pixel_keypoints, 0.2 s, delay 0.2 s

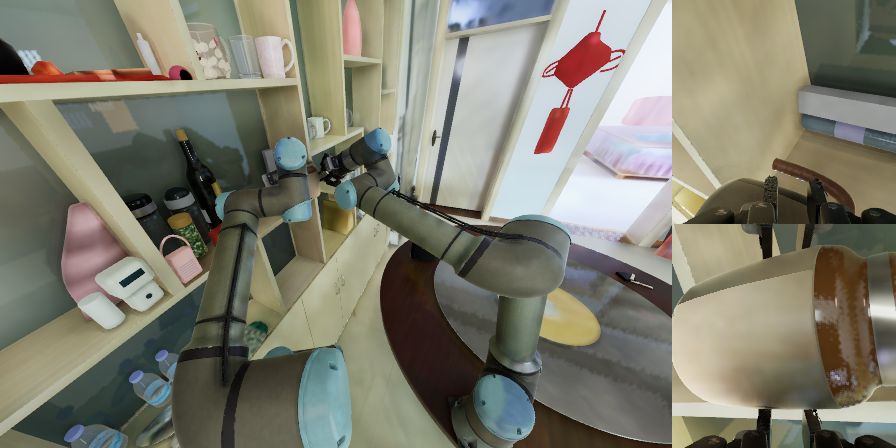R -61 -192 846, -63 16 76, -31 -95 -6, 22. L -166 -152 788, -20 3 98, -39 -92 -5, 22. Camera 915, -8 -83 -54

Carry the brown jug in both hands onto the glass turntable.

R510413489492434493489423494 L463427509462430509467449509
